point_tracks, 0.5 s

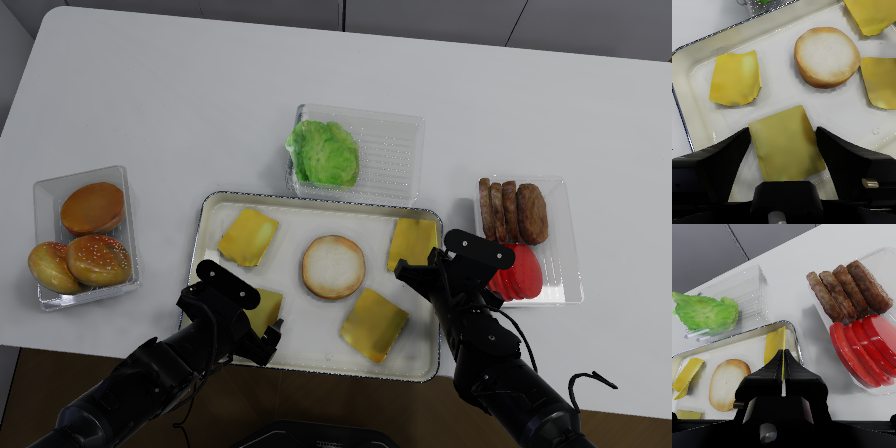R 140 47 707, -5 -43 90, 92 32 21, 1. L -124 123 737, 27 -15 95, 84 52 -15, 87. Camera 759, 1 -33 -95
0: (460.8, 307.9, 0.599)
1: (430.3, 255.3, 0.705)
2: (443.9, 260.1, 0.709)
10: (207.3, 340.1, 0.623)
11: (280.3, 330.0, 0.728)
12: (220.1, 289.2, 0.745)

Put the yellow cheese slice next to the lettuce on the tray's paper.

0: (459.2, 308.7, 0.604)
1: (430.0, 257.8, 0.712)
2: (442.9, 262.2, 0.715)
10: (206.8, 340.4, 0.623)
11: (278.8, 329.6, 0.729)
12: (220.5, 290.4, 0.745)
